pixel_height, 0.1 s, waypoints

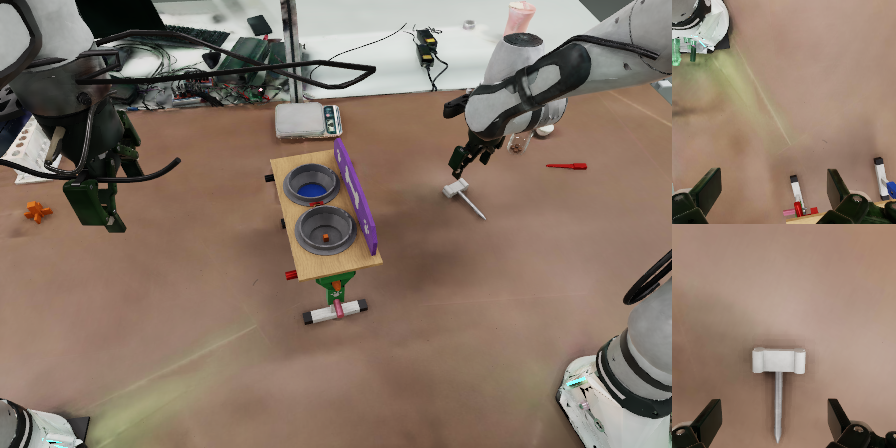R 328 755 765, -4 100 6, 83 0 55, 87. L -283 442 383, -1 100 0, -2 0 100, 88. Camera 857, 0 79 62, 100 0 0

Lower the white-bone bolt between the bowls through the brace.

R464169092500504501501 L128205414501501500499
